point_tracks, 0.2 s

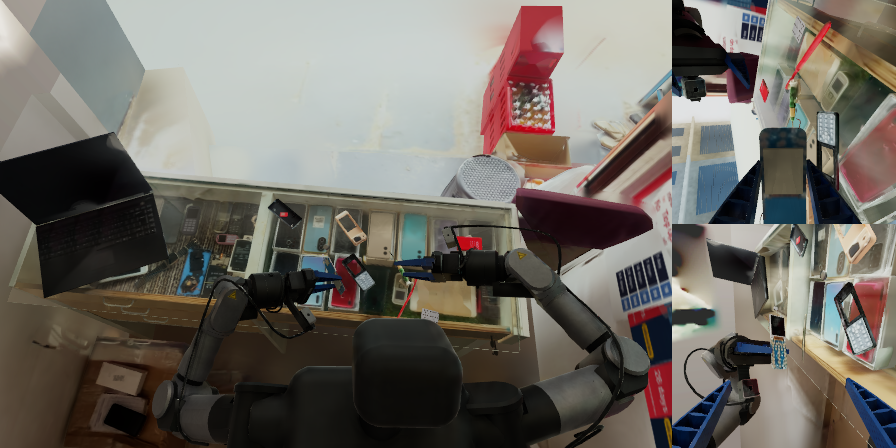R 176 119 1065, -93 3 37, 35 37 86, 97. L -4 155 1099, 91 -2 41, -31 61 73, 35. Camera 1172, -2 -43 -90
0: (451.6, 270.4, 1.021)
1: (399.0, 263.3, 1.015)
2: (408.4, 275.6, 1.115)
10: (291.7, 285.6, 1.050)
11: (331.5, 286.8, 1.119)
12: (337.7, 276.5, 1.079)

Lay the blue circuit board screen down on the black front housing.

0: (475.7, 274.8, 0.993)
1: (420.2, 264.6, 1.007)
2: (434.7, 276.5, 1.104)
10: (297.6, 279.0, 1.044)
11: (332.2, 285.5, 1.124)
12: (340.3, 276.6, 1.098)
